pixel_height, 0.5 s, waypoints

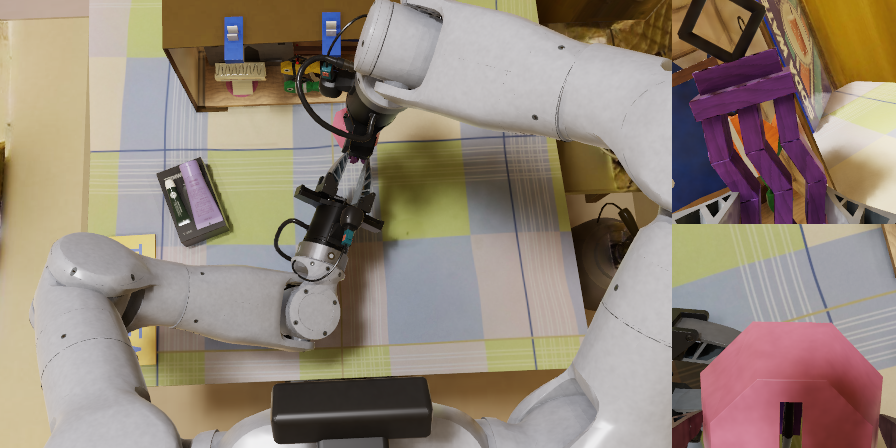R 33 883 334, -16 99 5, 26 0 97, 65. L 30 996 324, 30 6 95, 87 39 -30, 30. Camera 1116, 0 98 22, 100 0 0

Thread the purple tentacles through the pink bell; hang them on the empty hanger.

R360126231500500500490 L341154117503496506470
